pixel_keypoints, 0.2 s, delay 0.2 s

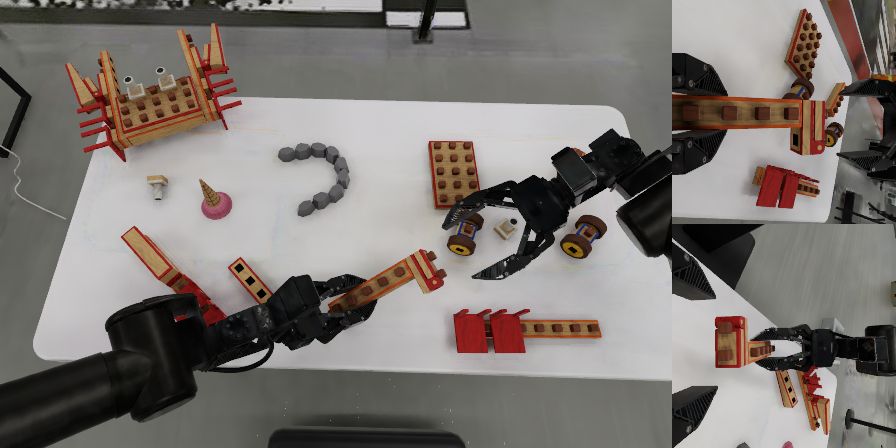R 189 46 615, -77 53 35, -42 -84 33, 83. L 48 121 671, 79 -14 60, 42 84 -35, 31. Camera 740, 0 -39 -92

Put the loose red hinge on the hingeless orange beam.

R682490511629596503594507508 L470636500531614508525598491
